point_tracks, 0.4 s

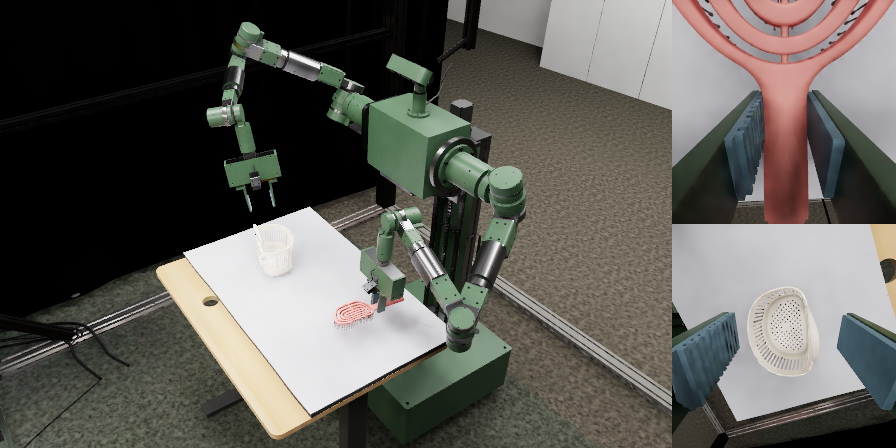R -223 -60 1919, 18 89 42, -97 22 -6, 65. L 120 230 1818, -5 83 56, -52 -50 69, 24. Camera 1291, 0 -83 -56
0: (252.5, 166.8, 1.869)
1: (275.5, 200.7, 1.922)
2: (247.8, 207.0, 1.917)
10: (382.1, 271.7, 1.750)
11: (373.9, 300.3, 1.833)
12: (382.6, 309.5, 1.802)

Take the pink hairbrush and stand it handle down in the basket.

0: (254.4, 160.5, 1.853)
1: (283.5, 193.7, 1.869)
2: (258.0, 202.6, 1.893)
10: (372.5, 253.9, 1.740)
11: (356.2, 282.0, 1.816)
12: (357.0, 287.0, 1.800)
